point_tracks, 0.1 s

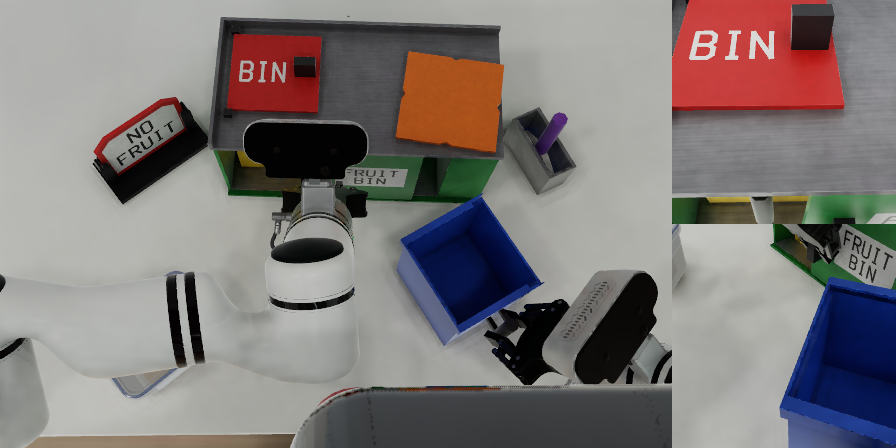R 177 110 732, -44 -8 89, 63 -74 25, 24. L -12 -36 772, 1 -27 96, 100 3 -1, 24. Camera 791, 0 -32 -95
0: (596.6, 358.8, 0.624)
1: (494.9, 346.5, 0.726)
2: (519.1, 313.8, 0.737)
10: (321.5, 219.8, 0.657)
11: (345.5, 191.6, 0.772)
12: (305.2, 190.3, 0.772)

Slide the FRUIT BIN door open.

0: (596.5, 358.8, 0.625)
1: (494.5, 346.8, 0.726)
2: (519.0, 313.5, 0.737)
10: (356.2, 221.6, 0.655)
11: (375.7, 193.0, 0.770)
12: (335.5, 191.5, 0.771)
